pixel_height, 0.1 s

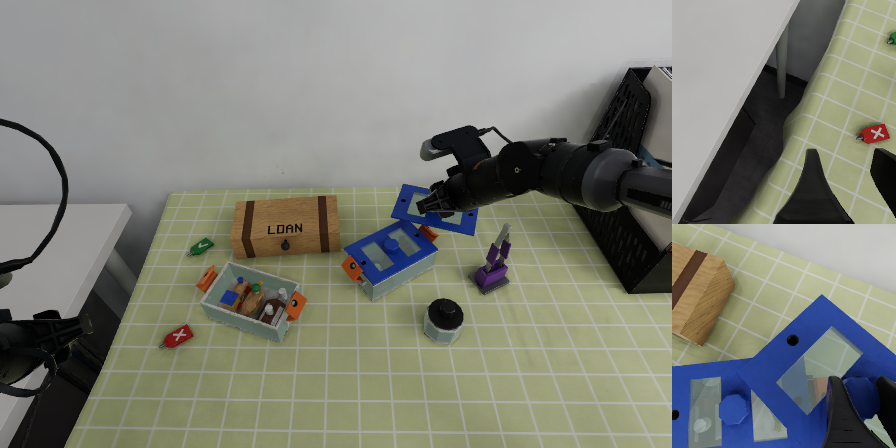R 157 448 457, -26 79 55, 91 1 42, 24. L -347 401 194, -23 81 54, 92 -1 40, 37. Camera 567, -2 74 67, 100 3 0

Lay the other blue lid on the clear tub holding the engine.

R424202127504501501488 L045341166500500500501
